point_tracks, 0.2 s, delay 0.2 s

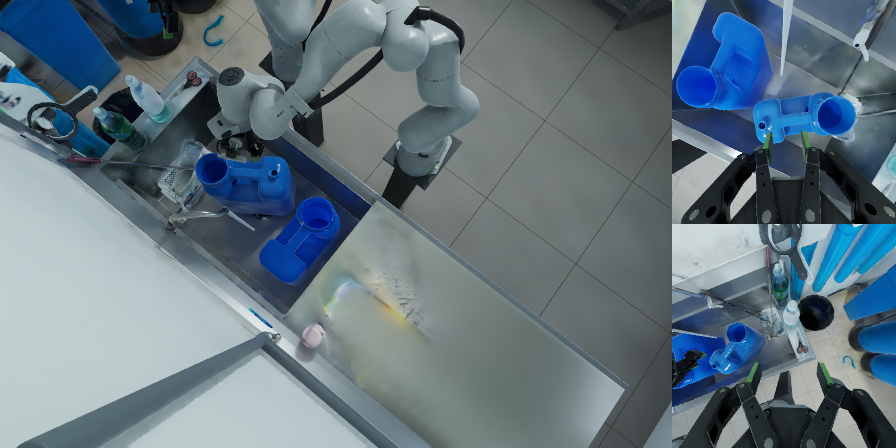R -504 -569 1197, -41 38 83, -50 -85 15, 87. L -296 -217 1373, -8 48 87, -99 -15 -1, 48. Camera 1501, 0 -18 -98
0: (162.8, -10.4, 1.098)
1: (168.2, 39.9, 1.189)
2: (151.9, 10.4, 1.205)
10: (241.6, 133.4, 1.268)
11: (235.7, 156.2, 1.373)
12: (256.1, 159.4, 1.373)

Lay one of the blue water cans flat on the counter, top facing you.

10: (222.7, 130.2, 1.304)
11: (219.9, 154.5, 1.407)
12: (239.8, 156.2, 1.407)
